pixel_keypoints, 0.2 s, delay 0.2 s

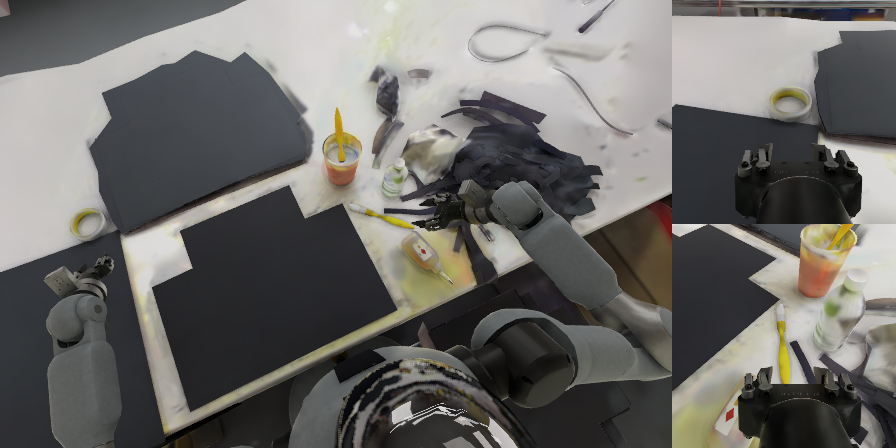R 230 -28 1048, -54 4 84, 43 -85 31, 59. L -654 97 1005, -44 -33 84, 82 -53 22, 55. Camera 1056, 0 -36 -93

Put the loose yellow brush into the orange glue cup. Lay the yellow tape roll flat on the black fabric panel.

R603477507569501508576471506 L242559523259524521236546522
